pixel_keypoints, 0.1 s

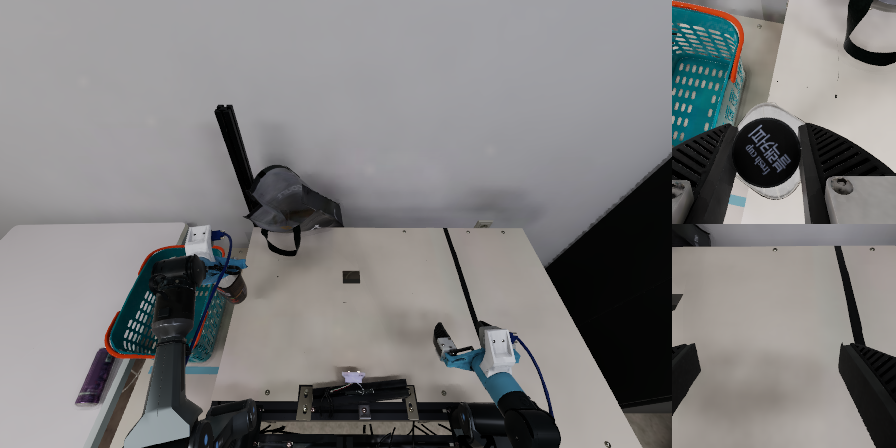R 314 261 694, -8 -37 92, 100 -2 8, 95. L -298 116 718, -11 11 99, 98 -15 13, 37. Camera 1014, 0 -64 -77

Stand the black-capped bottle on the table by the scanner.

R652715500 L386575503407570499399570508
